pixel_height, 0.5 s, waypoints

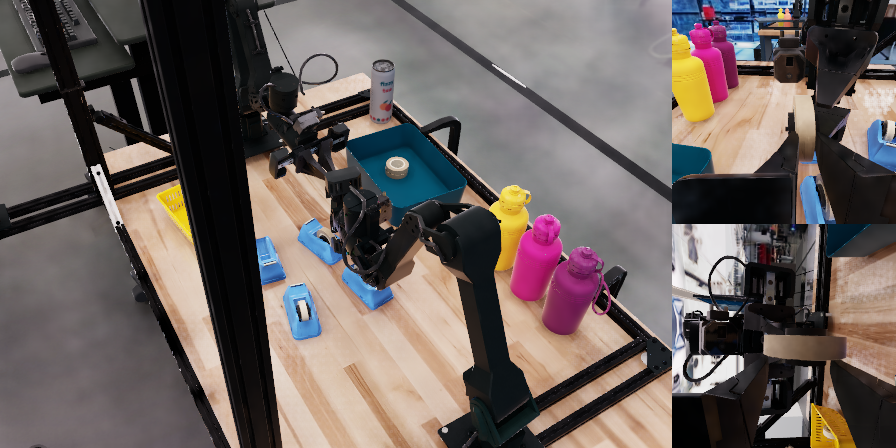R -6 829 934, -28 10 95, 7 99 -9, 39. L -14 825 974, 58 22 -79, -81 -1 -59, 12. Camera 981, 0 70 71, 100 0 0

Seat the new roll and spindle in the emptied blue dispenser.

R347194188508471436513 L322180150511504506489
